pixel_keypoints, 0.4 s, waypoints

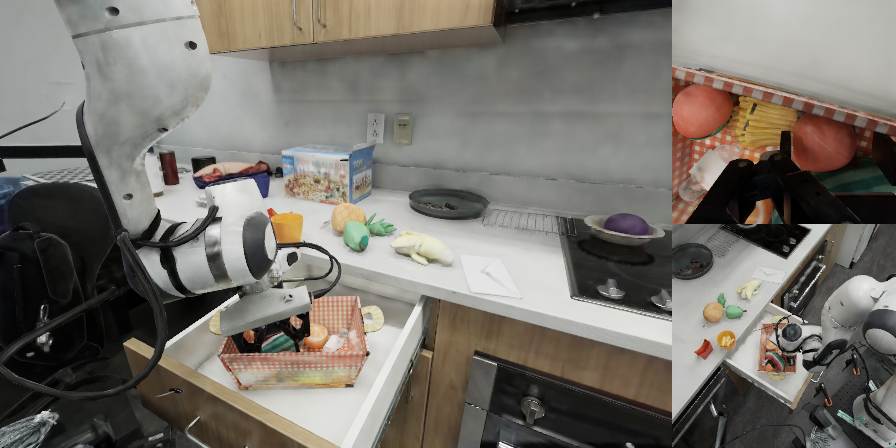R -103 252 620, 17 92 36, -96 24 -16, 63. Camera 556, -1 -93 -36

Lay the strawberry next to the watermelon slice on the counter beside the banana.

R435637531469702530431720532
